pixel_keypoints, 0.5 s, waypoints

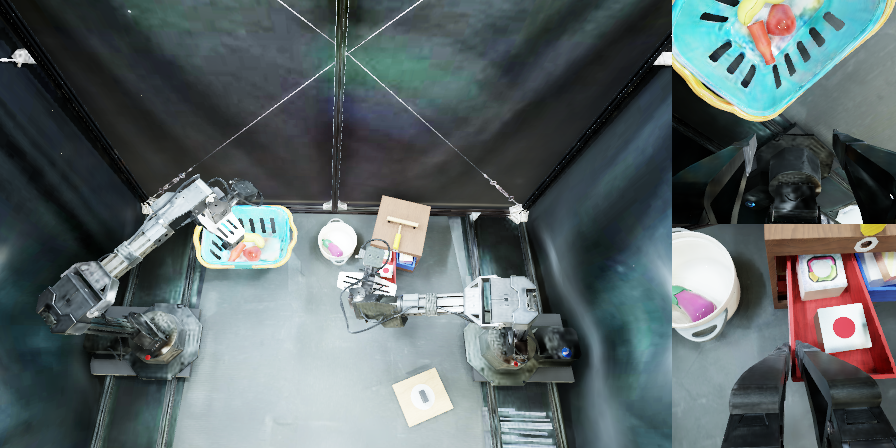R 94 136 1205, 17 -28 95, 97 24 -10, 3. L -287 39 1084, -3 45 89, 74 61 -28, 62. Camera 1252, 2 -43 -90

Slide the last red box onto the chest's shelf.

R530589508532561507536563507 L376490500396537501377509499
